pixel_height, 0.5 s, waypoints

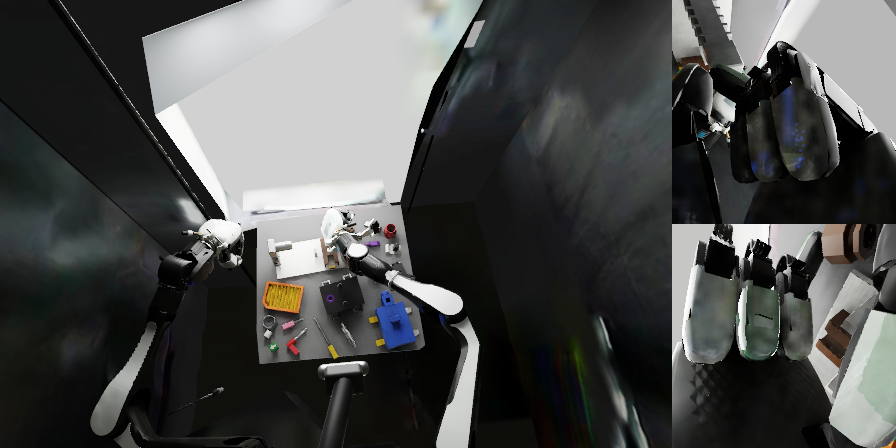R 23 1168 533, 7 100 3, 65 -3 -76, 39, tips 47 100 70, 52 38 78, 23 78 2, 36 76 -13, 48 75 -28. L -281 992 373, 60 79 -11, 3 12 99, 0, tips 30 -87 60, 33 -66 65, 9 -85 -1, 27 -83 -16, 40 -82 -29. Camera 1189, -2 90 43, 100 2 0

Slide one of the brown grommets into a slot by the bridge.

R350231015500500501461t500493498i500507498 L240257198500501500500t500500500
